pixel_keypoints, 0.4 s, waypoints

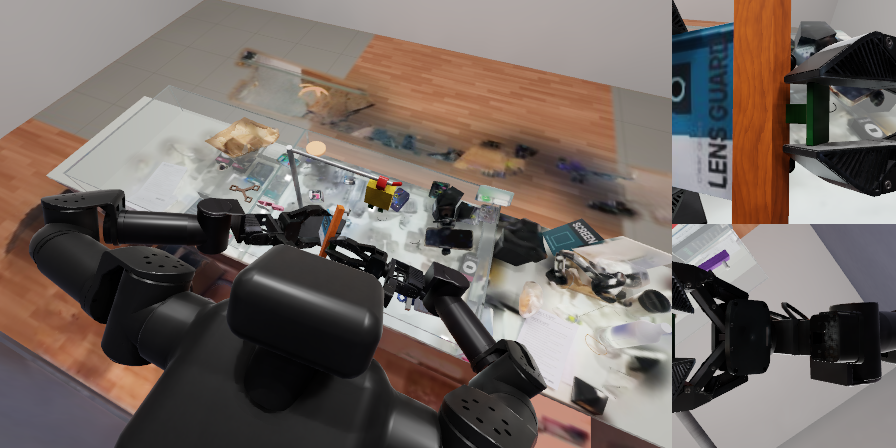R -13 62 808, -90 -41 12, 32 -83 -45, 30. L -31 9 893, 79 -2 61, -32 83 45, 93. Camera 894, 0 -51 -86

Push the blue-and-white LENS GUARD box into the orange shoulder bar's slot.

R534559500495537492496528509 L457508495487520485494491506
